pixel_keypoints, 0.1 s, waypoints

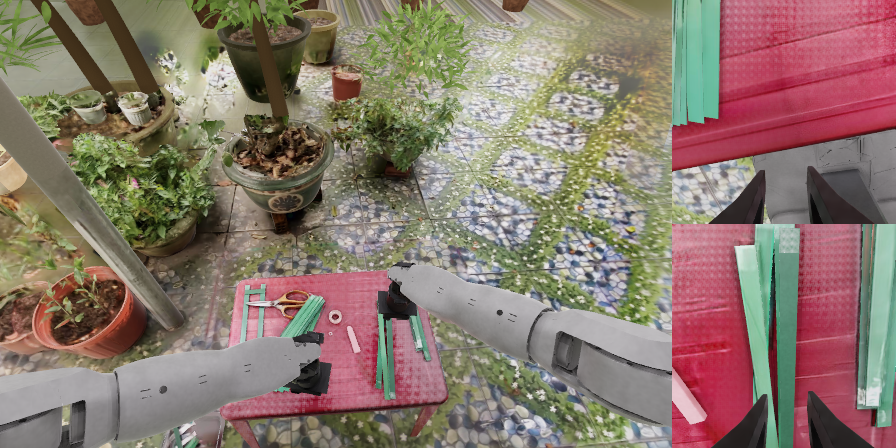R 164 268 961, 0 64 77, 100 5 -4, 24. L -64 402 823, 1 66 75, 99 10 -11, 25. Base. Camera 979, 0 -66 -76

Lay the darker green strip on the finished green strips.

R562610500548638500566640500 L471718500484743500465739501 B500500500
